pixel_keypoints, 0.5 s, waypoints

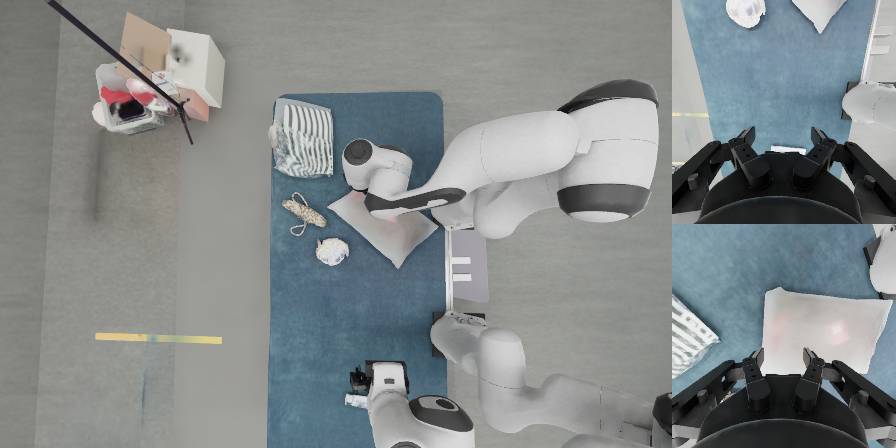R 93 -120 959, 12 16 98, 78 59 -19, 60. L 110 406 739, -1 9 100, 100 2 1, 85. Camera 1078, 0 -7 -100

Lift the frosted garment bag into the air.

R522433525514439523532462519
